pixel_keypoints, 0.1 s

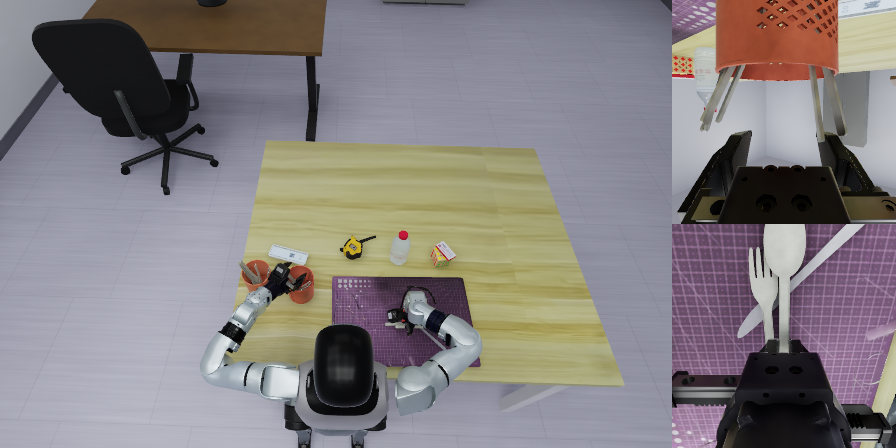R 227 320 1192, 0 60 80, 1 80 -60, 9. L -120 139 1149, 56 -44 70, -80 -49 33, 55. Camera 1184, 1 -57 -82

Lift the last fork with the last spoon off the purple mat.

R578621502571640501571648507 L434602500450558501471579499
